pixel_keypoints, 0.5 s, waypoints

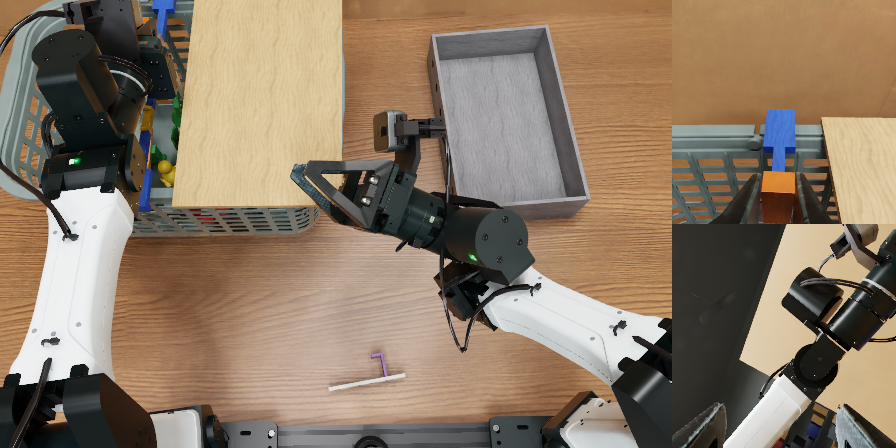R -25 -51 566, -88 -35 -31, -31 -5 95, 53. L -234 -238 694, 3 -81 59, 100 2 -3, 14. Camera 895, -4 -34 -94

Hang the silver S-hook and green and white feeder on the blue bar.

R576487500485421496464425504 L291323533321225530306225529
